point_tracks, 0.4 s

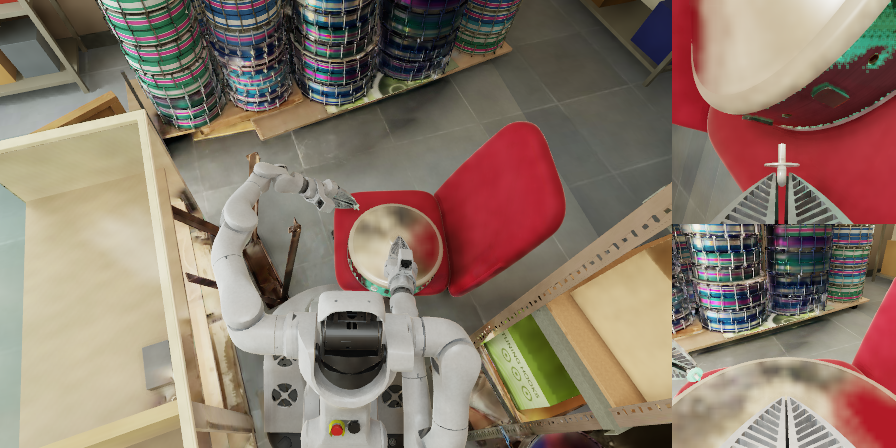R 215 57 1330, 9 -61 79, 99 10 -3, 0. L 68 -79 1523, 75 22 62, -56 71 43, 6. Camera 1817, 2 -47 -88
0: (400.6, 265.0, 1.235)
1: (396.3, 240.3, 1.330)
2: (402.2, 241.0, 1.329)
10: (329.9, 195.5, 1.449)
11: (351.5, 206.0, 1.529)
12: (355.3, 201.2, 1.518)

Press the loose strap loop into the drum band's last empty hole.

0: (400.6, 264.9, 1.235)
1: (396.3, 240.2, 1.330)
2: (402.2, 240.8, 1.329)
10: (329.8, 196.3, 1.450)
11: (351.6, 206.4, 1.530)
12: (354.6, 202.6, 1.521)
